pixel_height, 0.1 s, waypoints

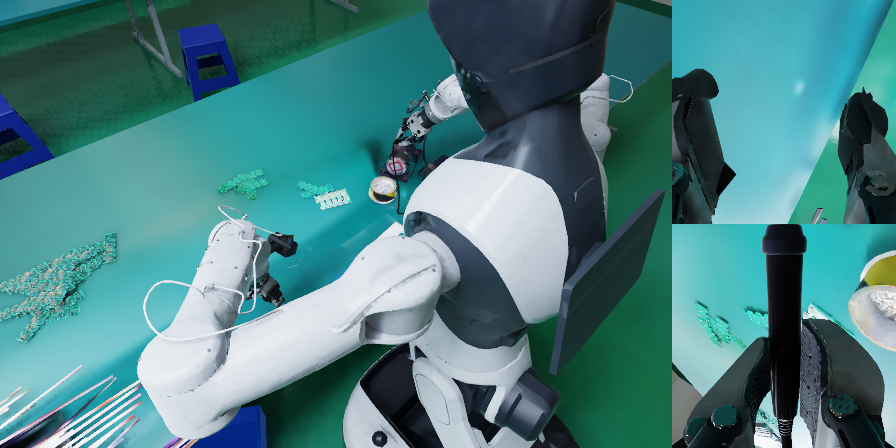R 212 838 1082, -54 81 21, 54 53 -66, 13. L -164 857 501, 10 98 14, 82 0 -57, 52. Camera 999, 0 76 65, 100 0 0

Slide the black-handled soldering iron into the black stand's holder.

R402140143500500500487 L270297142500500500501
